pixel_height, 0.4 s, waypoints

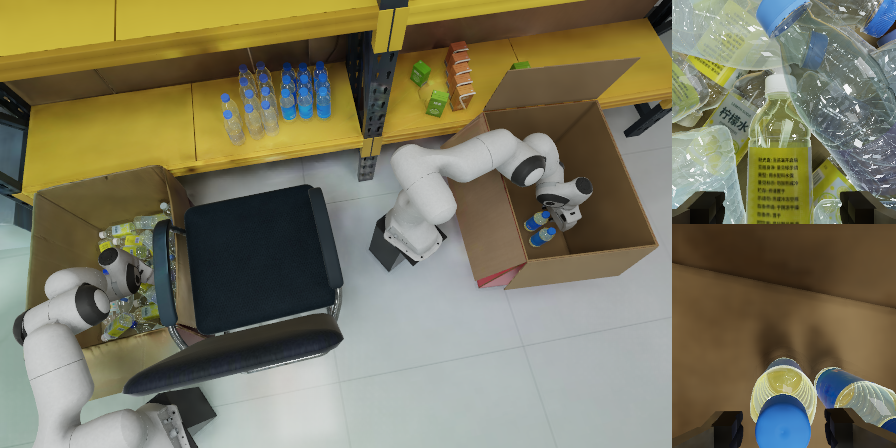R 920 1560 617, 5 100 1, 35 -1 -94, 47. L -795 1589 357, 0 100 1, 90 0 -43, 64. Camera 1734, 0 94 34, 100 0 0

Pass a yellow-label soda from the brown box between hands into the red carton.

R551207245499496504501 L149274119500499500503
